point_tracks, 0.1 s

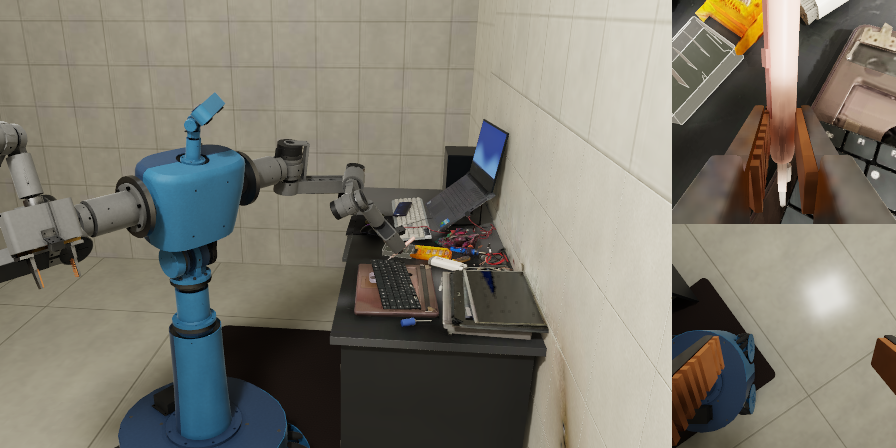R -565 107 1203, 28 96 8, -66 25 -71, 68. L 208 83 1965, 46 54 70, 44 55 -71, 10. Base. Head 36 52. Camera 834, 0 -94 -34
0: (39.7, 220.1, 1.194)
1: (79.4, 270.0, 1.234)
2: (36.4, 283.6, 1.172)
10: (384.0, 229.6, 1.881)
11: (400.9, 251.5, 1.955)
12: (396.2, 246.3, 1.976)
base: (0.000, 0.000, 0.000)
head: (0.621, 0.900)

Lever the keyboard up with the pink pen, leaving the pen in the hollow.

0: (39.6, 220.1, 1.194)
1: (79.4, 269.9, 1.234)
2: (36.3, 283.6, 1.172)
10: (383.9, 231.1, 1.883)
11: (400.0, 252.2, 1.960)
12: (396.9, 248.8, 1.974)
base: (0.000, 0.000, -0.001)
head: (0.619, 0.899)
